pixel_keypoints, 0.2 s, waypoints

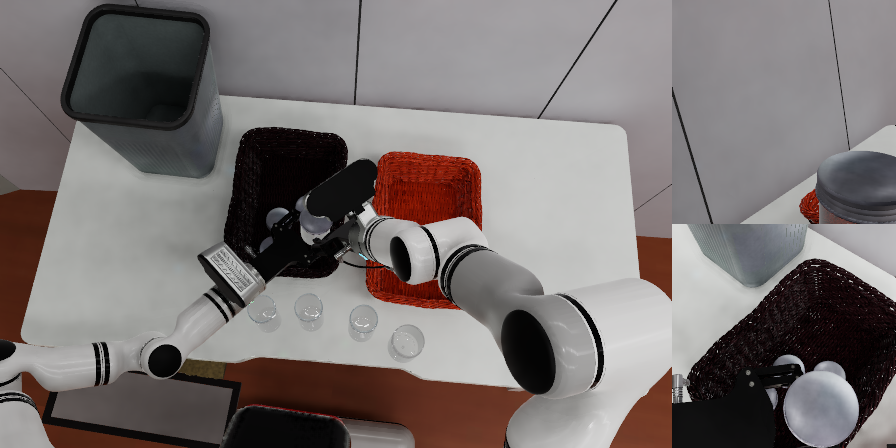R 1 11 896, -30 -5 95, 79 -58 21, 61. L -36 3 974, 69 -59 42, 68 73 -10, 51. Camera 1110, 0 -33 -94

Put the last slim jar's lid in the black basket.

R519515493474532495518485495 L427568499489520503469485495
